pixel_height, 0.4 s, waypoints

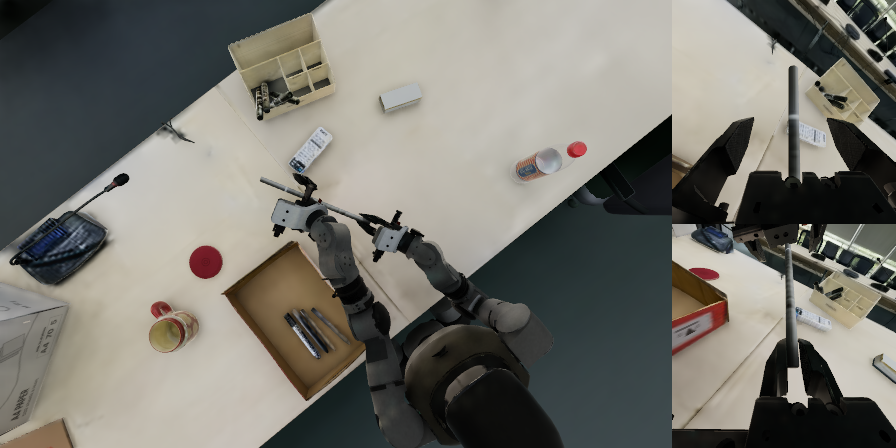R 60 788 52, -82 31 48, 40 -29 87, 12. L -108 740 111, -59 55 59, 41 -43 80, 81. Camera 901, 0 100 5, 100 0 0

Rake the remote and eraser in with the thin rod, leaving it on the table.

R362210111513497491488 L290201191498508502501
